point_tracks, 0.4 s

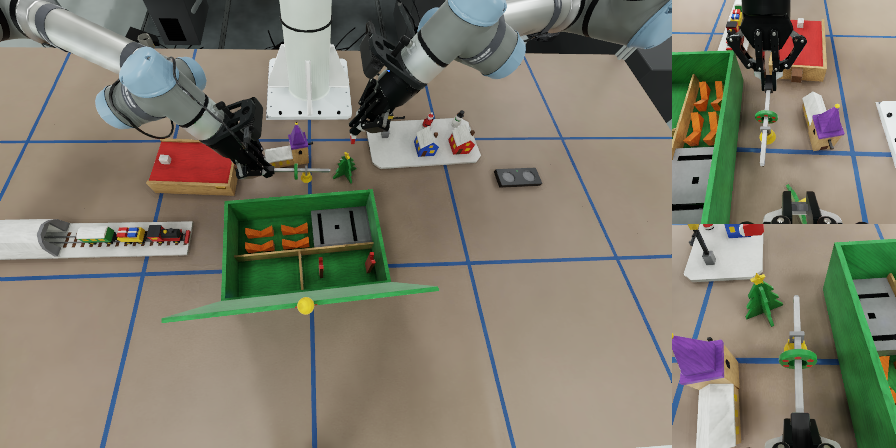R -168 -131 717, 43 35 83, 5 91 -41, 17. L 44 -218 663, -56 37 74, -7 -91 41, 16. Camera 707, 5 -42 -91
0: (231.1, 141.2, 0.618)
1: (267.2, 163.9, 0.725)
2: (266.4, 176.5, 0.710)
10: (393.5, 88.7, 0.575)
11: (354.9, 120.5, 0.671)
12: (356.4, 132.9, 0.656)

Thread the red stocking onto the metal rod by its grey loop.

0: (231.1, 141.2, 0.618)
1: (267.0, 166.7, 0.722)
2: (266.6, 173.6, 0.713)
10: (389.3, 102.2, 0.566)
11: (350.8, 135.0, 0.658)
12: (351.5, 142.2, 0.650)
